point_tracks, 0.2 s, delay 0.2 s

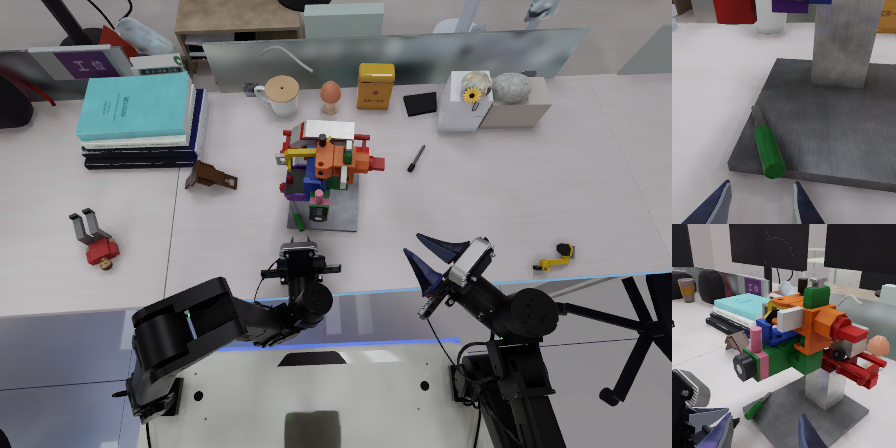R 133 37 581, -74 -63 25, 68 -66 32, 34. L -81 41 793, -9 -82 56, 100 -6 7, 32. Camera 793, 1 -39 -92
0: (476.0, 295.1, 0.551)
1: (405.9, 257.3, 0.572)
2: (425.5, 235.2, 0.589)
10: (302.3, 291.0, 0.725)
11: (311.8, 241.2, 0.794)
12: (289.1, 242.7, 0.791)

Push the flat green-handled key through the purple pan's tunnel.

0: (476.2, 295.1, 0.550)
1: (406.0, 257.4, 0.572)
2: (425.8, 235.0, 0.589)
10: (302.6, 293.1, 0.729)
11: (311.9, 243.2, 0.798)
12: (289.4, 244.9, 0.795)
